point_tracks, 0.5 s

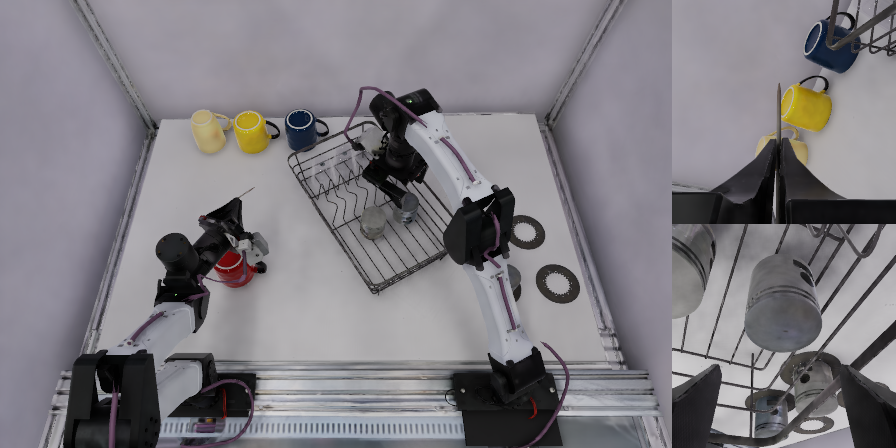R 160 -75 989, 0 45 89, 60 -72 36, 76. L -203 -43 905, 55 -73 41, 40 66 63, 2. Camera 954, -3 -51 -86
0: (415.8, 160.0, 0.882)
1: (395.3, 205.5, 0.972)
2: (418.2, 176.2, 1.006)
10: (198.3, 246.8, 0.856)
11: (240.6, 207.0, 0.912)
12: (234.9, 199.8, 0.898)

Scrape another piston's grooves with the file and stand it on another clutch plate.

0: (415.7, 160.0, 0.882)
1: (395.2, 205.6, 0.972)
2: (418.2, 176.2, 1.006)
10: (202.6, 259.9, 0.847)
11: (236.0, 219.4, 0.925)
12: (228.5, 213.4, 0.918)
